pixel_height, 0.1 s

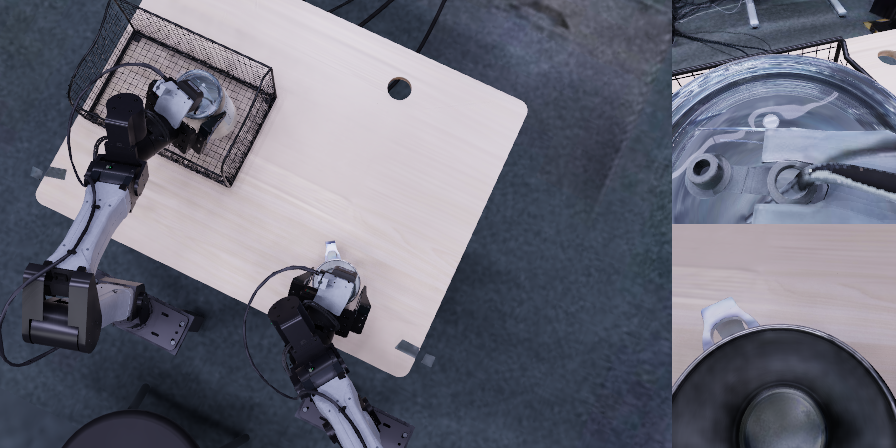R -2 1415 115, 26 65 72, 94 0 -34, 97. L -241 1329 432, 58 47 66, 74 2 -67, 87. Camera 1496, 0 99 16, 100 0 0

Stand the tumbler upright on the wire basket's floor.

R336285074498497500501 L201106141494497501476
